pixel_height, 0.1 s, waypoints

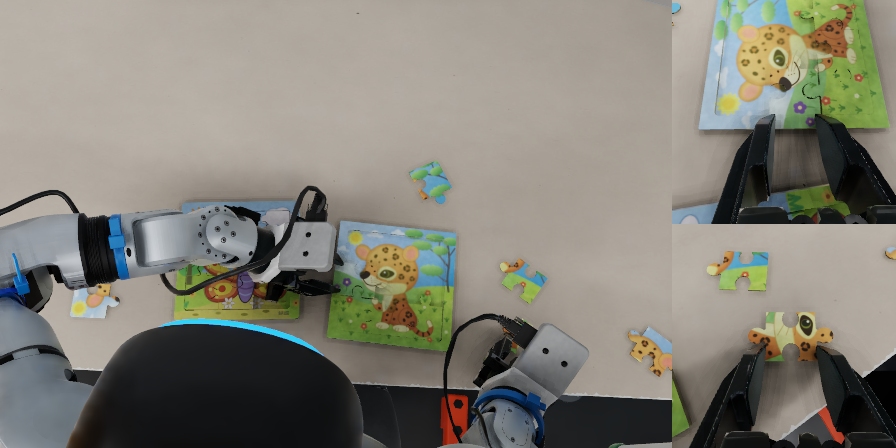R 213 662 61, 42 72 56, 80 0 -60, 38. L -3 658 152, 74 66 -9, -12 -1 -99, 29. Camera 672, 0 95 31, 100 0 0

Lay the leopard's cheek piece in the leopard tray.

R522353014499499501496 L328279006498499504501
